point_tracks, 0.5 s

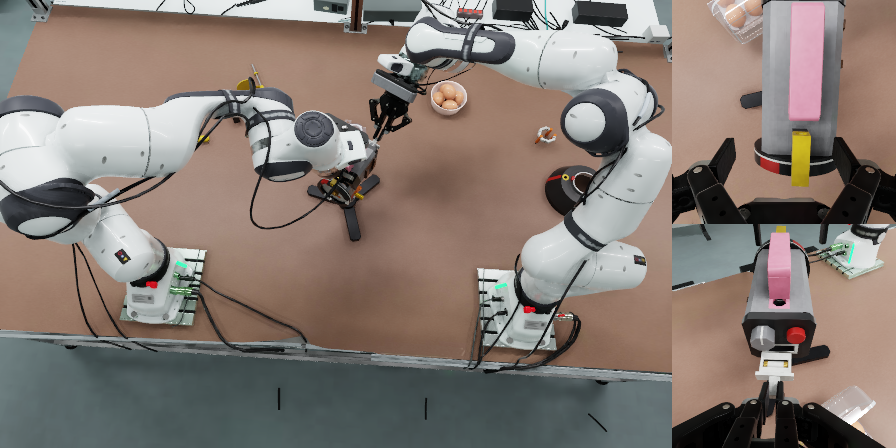R 120 -250 1237, -39 79 46, -83 -52 19, 11. L -5 -125 1131, 10 13 99, 85 51 -16, 88. Camera 1276, 1 -36 -93
0: (397.9, 96.2, 1.182)
1: (383.1, 138.4, 1.234)
2: (373.7, 133.0, 1.240)
10: (328.4, 163.3, 1.013)
11: (351.9, 186.1, 1.123)
12: (316.5, 165.5, 1.140)

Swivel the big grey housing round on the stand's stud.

0: (397.0, 95.6, 1.183)
1: (380.4, 136.8, 1.236)
2: (374.3, 133.3, 1.240)
10: (334.7, 162.9, 1.014)
11: (358.8, 186.3, 1.122)
12: (323.9, 165.2, 1.142)
